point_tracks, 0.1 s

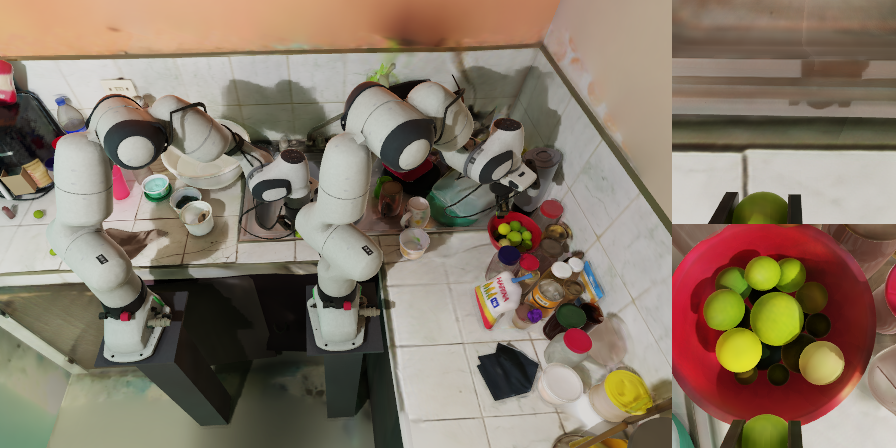R 528 -38 1306, 25 63 73, -13 77 -62, 24. L -127 31 1409, 0 63 78, 100 -4 4, 28. Camera 1189, 0 -62 -78
0: (502.5, 185.9, 1.218)
1: (499.6, 207.0, 1.320)
2: (501.2, 217.4, 1.292)
10: (296.9, 210.3, 1.315)
11: (306.3, 232.7, 1.410)
12: (292.3, 233.3, 1.408)

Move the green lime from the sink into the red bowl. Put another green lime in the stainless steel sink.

0: (503.6, 187.3, 1.228)
1: (501.3, 210.8, 1.322)
2: (502.2, 215.5, 1.310)
10: (296.2, 210.0, 1.311)
11: (301.6, 232.5, 1.405)
12: (295.8, 232.7, 1.404)
